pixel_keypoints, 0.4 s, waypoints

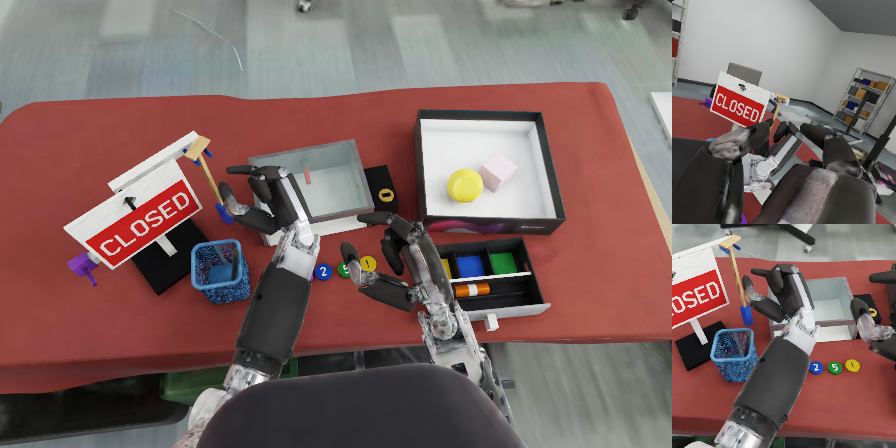R 24 12 543, -85 -49 18, 51 -86 5, 30, tips 19 12 141, 21 67 146, 4 36 88, -12 31 84, -31 31 83. L -172 -71 692, -92 -38 -7, 31 -84 45, 22, tips 14 22 140, 13 67 145, 15 37 84, 30 31 80, 47 27 75. Camera 766, -1 -46 -89

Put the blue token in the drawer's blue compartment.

R605589500508545500530486501t500500500i500500500 L445511435378433369364479374i500500500
